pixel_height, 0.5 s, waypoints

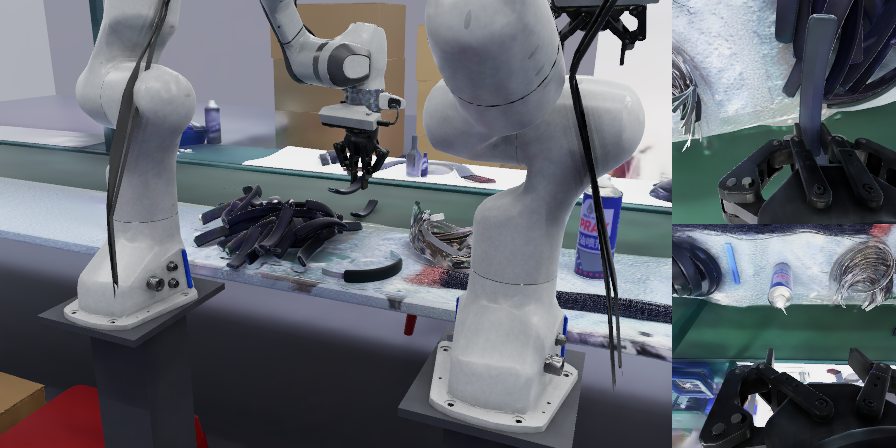R 417 59 1051, 20 89 42, -92 2 40, 88. L 53 344 1389, -4 100 3, -84 -5 54, 25. Camera 449, 0 30 95, 100 0 0

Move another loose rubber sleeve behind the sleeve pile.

L354181093499495501475
